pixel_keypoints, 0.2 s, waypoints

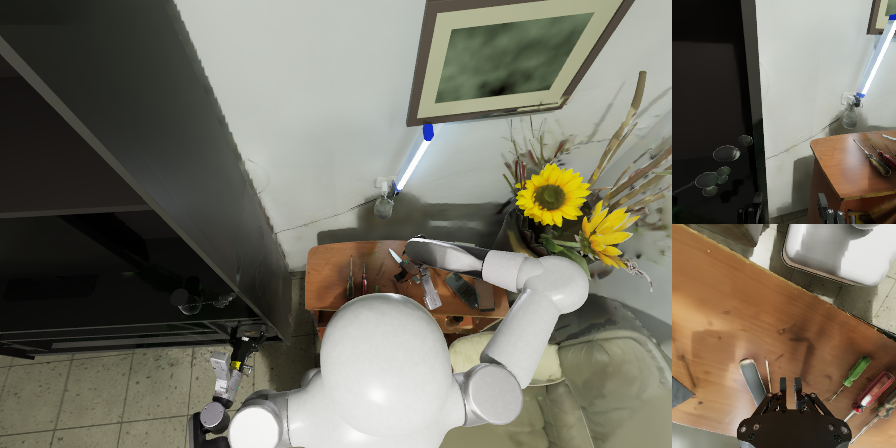R 239 198 1242, -5 48 88, -92 32 -23, 10. L -261 318 1073, 19 -72 66, 98 15 -12, 69. Camera 1234, -2 -47 -88

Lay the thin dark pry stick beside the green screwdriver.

R580564503577581501572585504
